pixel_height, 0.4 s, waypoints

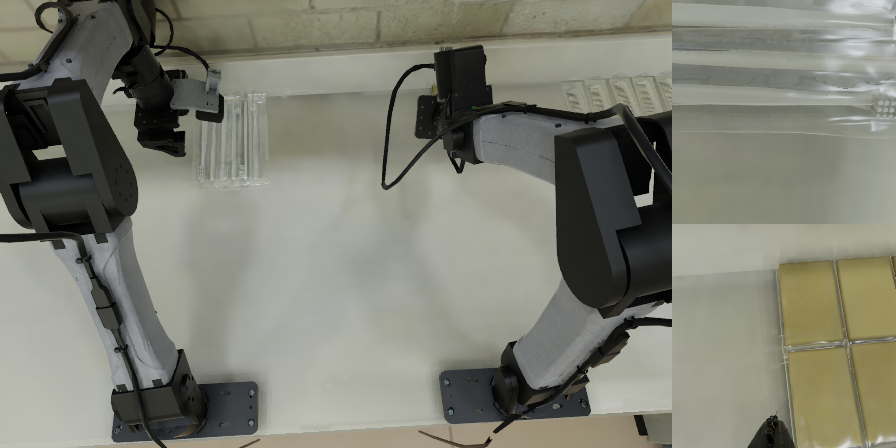R 167 638 472, 3 74 67, 100 0 -5, 0. L -279 637 440, 4 100 0, 8 -1 -100, 84. Camera 702, -2 92 39, 100 2 0

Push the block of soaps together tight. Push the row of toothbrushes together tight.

R472097113489491500580 L186113116503503466510
